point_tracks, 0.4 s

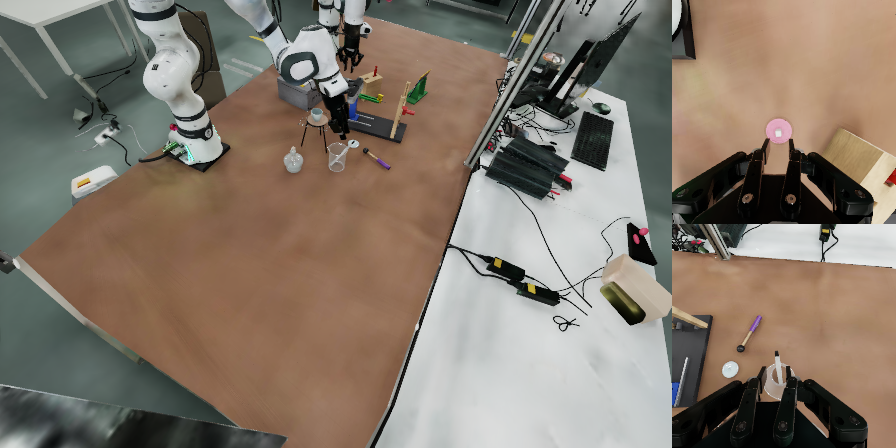R 32 -333 1101, 29 66 70, -35 75 -56, 35. L 67 -807 1559, -7 58 81, 90 38 -20, 33. Camera 876, 7 -58 -81
0: (335.0, 103.1, 1.018)
1: (347.1, 129.4, 1.116)
2: (342.1, 138.0, 1.086)
10: (351.4, 44.7, 1.461)
11: (353.6, 70.7, 1.553)
12: (344.3, 67.8, 1.564)

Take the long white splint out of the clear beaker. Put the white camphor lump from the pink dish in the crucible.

0: (335.7, 103.8, 1.018)
1: (347.7, 129.9, 1.117)
2: (342.9, 138.6, 1.087)
